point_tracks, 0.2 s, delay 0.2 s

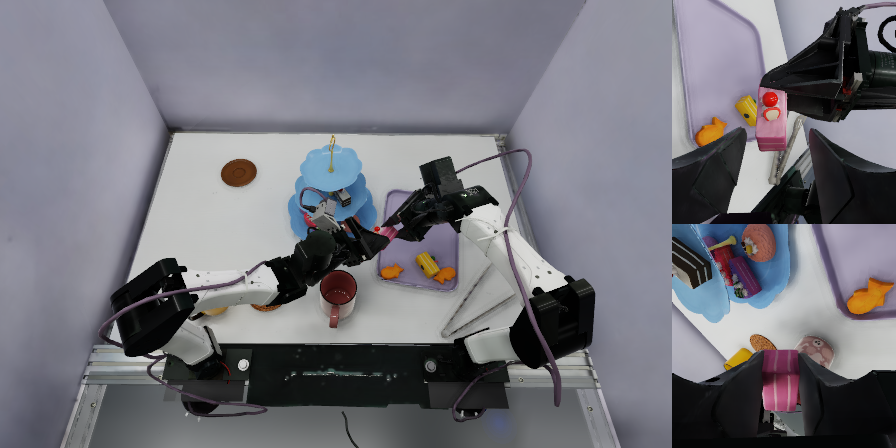R 134 11 887, -39 12 91, 63 76 17, 29. L 90 39 848, 69 -49 53, 49 -21 -84, 60. Camera 933, 2 -52 -86
0: (421.2, 222.8, 0.777)
1: (385.1, 221.0, 0.883)
2: (397.4, 236.4, 0.891)
10: (339.0, 269.6, 0.785)
11: (385.3, 237.7, 0.814)
12: (365.1, 243.7, 0.882)

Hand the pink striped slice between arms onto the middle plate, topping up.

0: (421.2, 222.9, 0.777)
1: (388.8, 225.8, 0.885)
2: (393.8, 232.0, 0.888)
10: (341.4, 266.6, 0.793)
11: (387.1, 234.9, 0.822)
12: (366.9, 240.8, 0.890)
